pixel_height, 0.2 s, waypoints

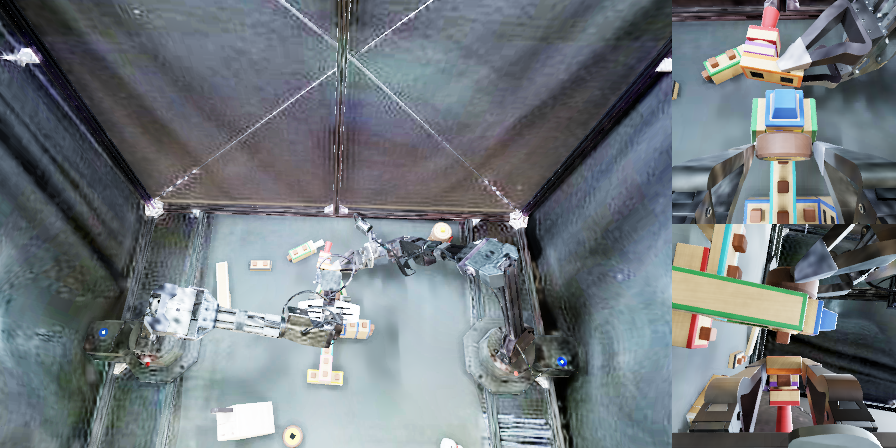R 24 1127 424, -96 7 -28, -2 -99 -16, 31. L 6 1124 336, 5 77 64, 100 -2 -6, 50. Camera 1246, 2 90 44, 100 -2 0

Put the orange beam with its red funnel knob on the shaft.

R336272121500499499469 L330298122500500499460
